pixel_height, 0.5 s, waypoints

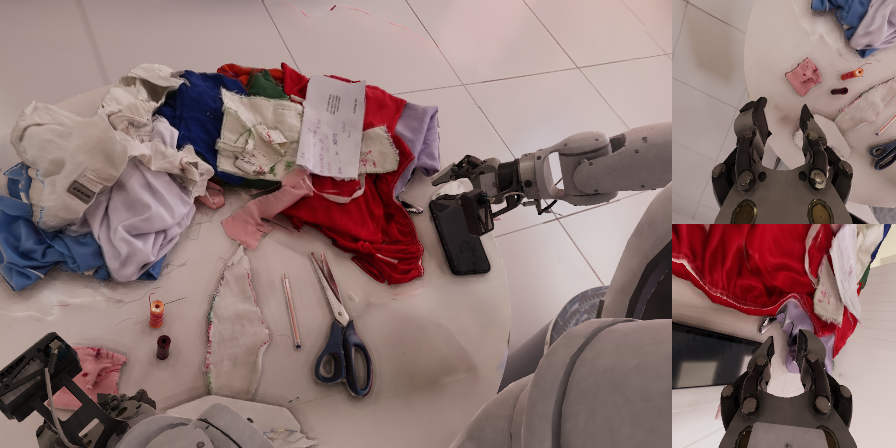R 407 744 593, -69 70 18, -49 -63 60, 31. L -75 655 142, -45 82 34, 61 0 80, 41. Camera 822, 24 81 53, 96 -28 0

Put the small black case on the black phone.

R438196067469554480494 L084422168500500500501
